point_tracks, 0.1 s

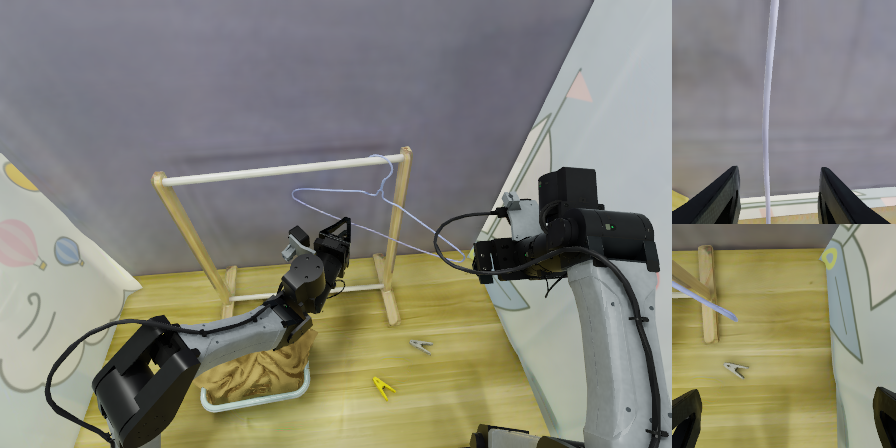R 299 72 620, 0 24 97, 100 -7 2, 98. L 19 12 758, 38 -73 57, 1 -61 -79, 45. Camera 839, -3 -64 -77
0: (543.5, 254.0, 0.503)
1: (471.3, 266.9, 0.618)
2: (536.9, 261.9, 0.621)
10: (322.4, 274.3, 0.690)
11: (345.4, 220.3, 0.733)
12: (344.4, 238.2, 0.784)

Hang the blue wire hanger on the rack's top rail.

0: (543.6, 254.0, 0.503)
1: (471.3, 266.9, 0.618)
2: (536.9, 261.9, 0.621)
10: (322.4, 270.2, 0.700)
11: (345.3, 218.1, 0.745)
12: (344.0, 235.4, 0.794)
